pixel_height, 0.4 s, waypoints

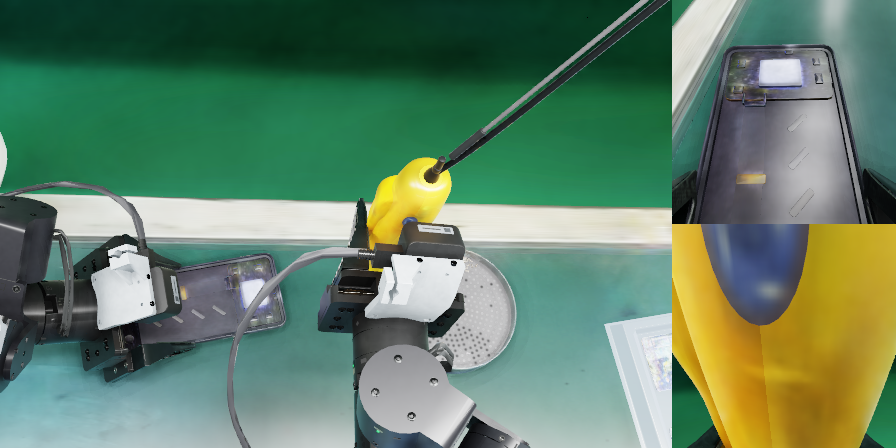R 135 644 258, 0 10 100, 100 4 -1, 39. L -38 850 235, 83 52 22, 23 4 -97, 80. Camera 865, 14 92 36, 99 -15 0

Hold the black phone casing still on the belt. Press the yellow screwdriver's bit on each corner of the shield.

R385220218499500499461 L173328005493503499459
